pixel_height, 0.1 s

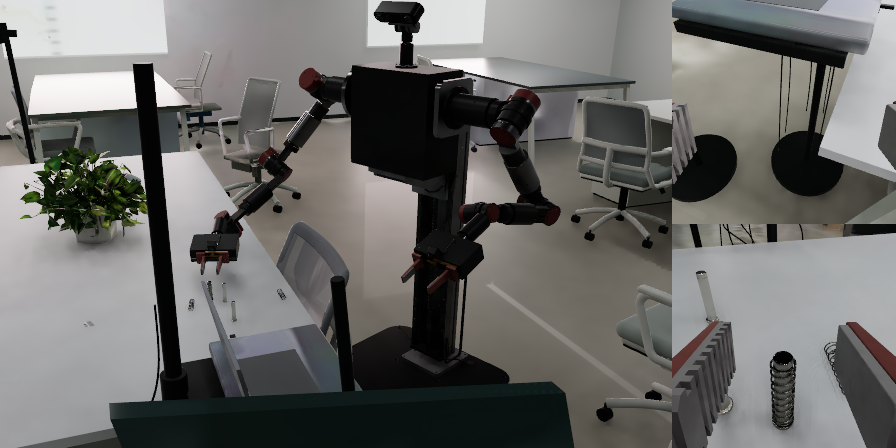R -370 784 1760, 3 22 -98, -100 1 -3, 38. L 193 648 1383, -68 36 -64, -68 -1 73, 70. Base. Camera 868, 0 34 94, 100 0 0

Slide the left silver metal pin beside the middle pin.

R211264103509507499518 L419282221
